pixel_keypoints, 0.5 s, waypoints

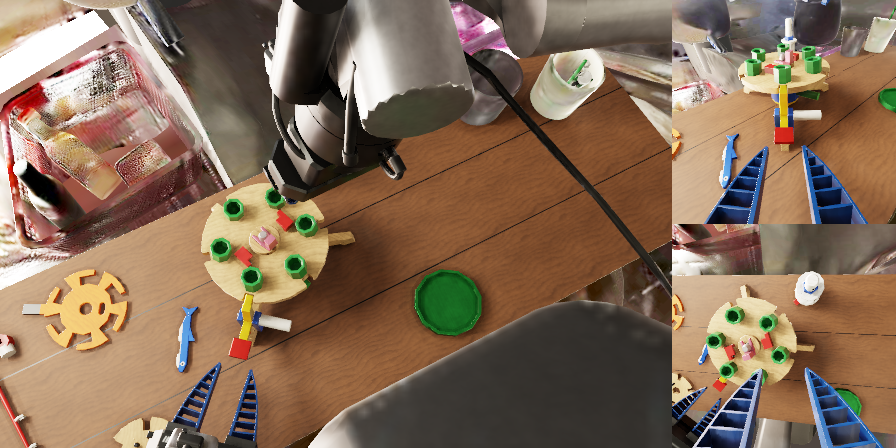R -20 -35 607, -21 27 94, 86 -41 31, 42. L -117 177 653, 20 -77 61, 98 20 -8, 33. Camera 878, 0 -36 -93

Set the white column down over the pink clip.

R576256561499341539555374531 L360880500422741500373724500
